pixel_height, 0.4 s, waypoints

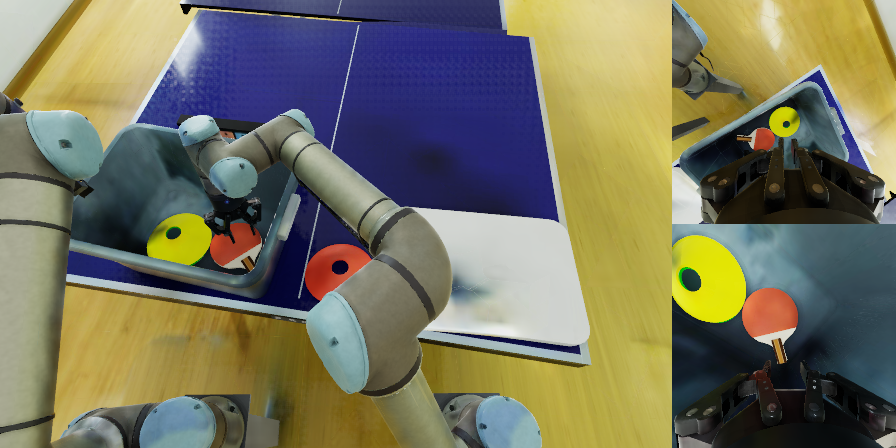R -247 825 445, 9 97 -23, 93 0 38, 51. L -482 551 400, -5 98 17, -72 -15 67, 15. Camera 979, -1 87 50, 100 1 0

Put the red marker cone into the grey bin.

R239205267508524506499 L081187428500500500501
